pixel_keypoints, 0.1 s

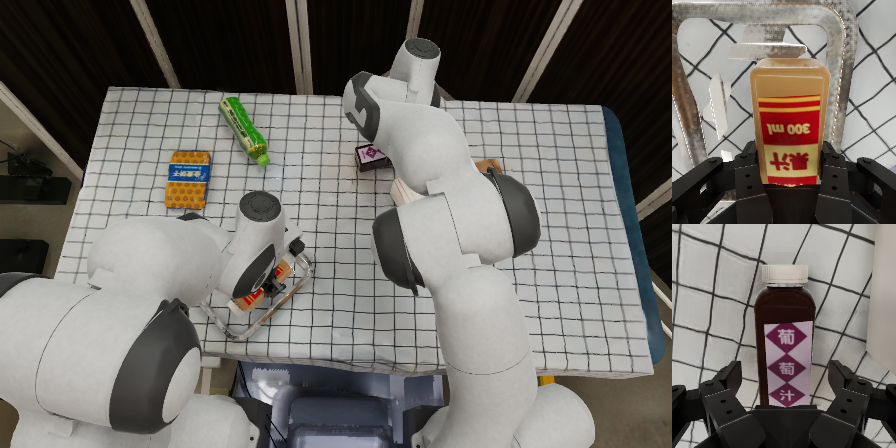R 120 -195 1238, -13 43 89, 27 88 -38, 76. L -168 133 1103, -13 50 86, 70 66 -27, 43. Camera 1133, -1 -39 -92

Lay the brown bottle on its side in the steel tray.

R557352525541372521551415525 L428559528432599528424587520
